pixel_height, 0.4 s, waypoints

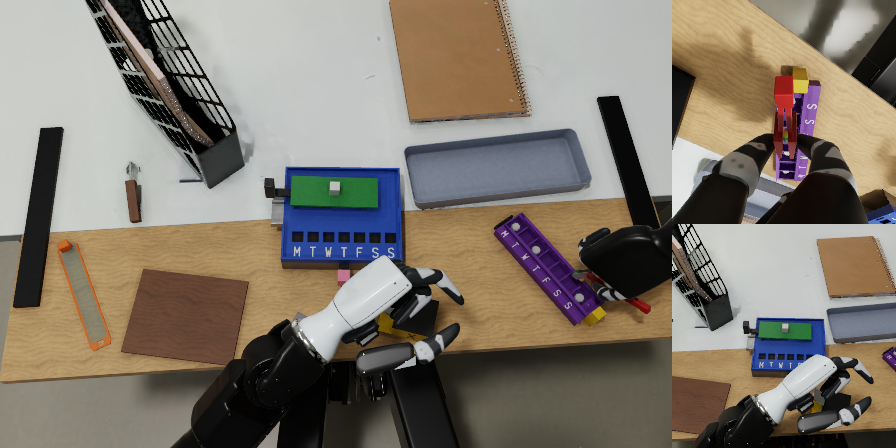R 363 811 294, -8 98 20, -80 6 -59, 13, tips 6 57 209, 13 87 202, -3 54 137, -25 64 135, -47 75 135. L 135 676 208, 96 -13 -25, 20 -34 92, 20, tips 8 55 192, 17 129 184, 25 88 133, 47 95 126, 69 106 120. Camera 891, 0 91 42, 100 0 0

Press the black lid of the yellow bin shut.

R602280081499500501490t500500500i500501500 L448297171520485536506t500501500i500499500
